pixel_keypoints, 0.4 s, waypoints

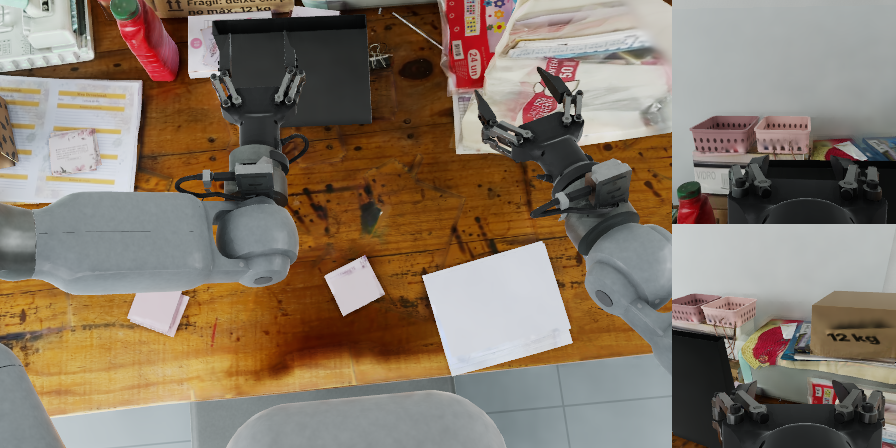R 218 -179 1069, -34 -75 57, 93 -35 9, 87. L -101 -239 1088, -5 -93 37, 100 -5 2, 71. Camera 1314, 0 -25 -97

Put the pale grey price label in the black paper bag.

R717388499632312499711267500 L406389451449271469367276470
